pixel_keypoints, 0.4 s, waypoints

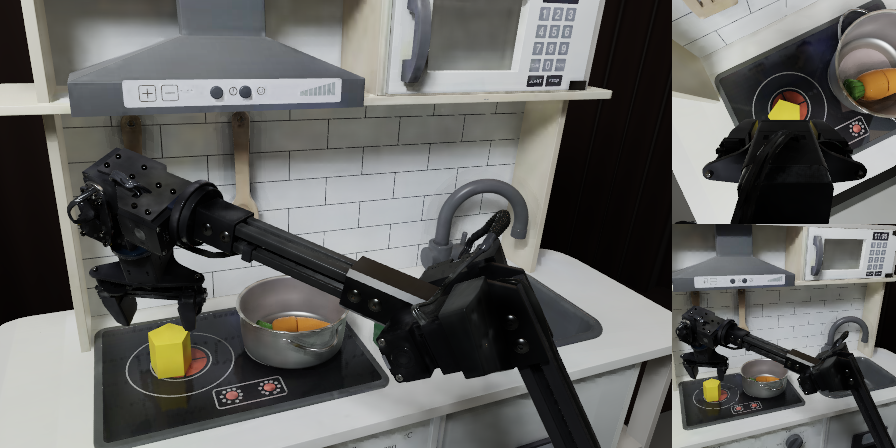R -166 82 514, -1 72 69, 100 7 -5, 51. Camera 351, 4 -93 -38

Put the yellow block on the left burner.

R283456464278604468360610468
